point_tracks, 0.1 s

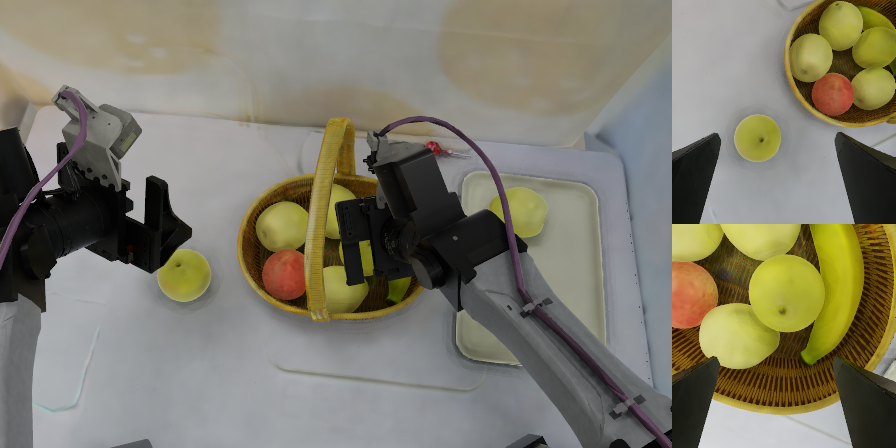R 57 43 791, -29 -7 96, 95 -17 27, 86. L -210 -9 696, 48 -33 81, 86 36 -36, 87. Camera 864, 2 -40 -92
0: (417.4, 269.6, 0.676)
1: (341.0, 264.1, 0.777)
2: (416.3, 249.4, 0.806)
10: (66.1, 254.5, 0.598)
11: (189.5, 232.6, 0.677)
12: (119.8, 199.9, 0.715)

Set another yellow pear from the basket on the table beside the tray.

0: (412.6, 269.0, 0.688)
1: (339.7, 264.3, 0.790)
2: (415.1, 249.9, 0.817)
10: (63.8, 249.9, 0.585)
11: (190.5, 227.2, 0.662)
12: (119.7, 191.6, 0.700)
